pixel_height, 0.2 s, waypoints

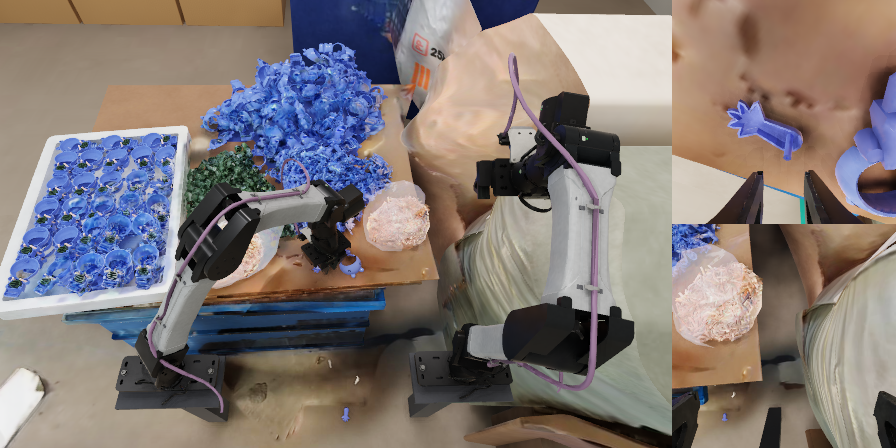R 337 575 473, 0 88 47, 100 0 1, 90. L 4 857 437, 8 98 -16, 83 2 56, 21. Camera 1335, 2 83 55, 100 -3 0

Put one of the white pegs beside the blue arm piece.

R502187761 L328275496505527501502
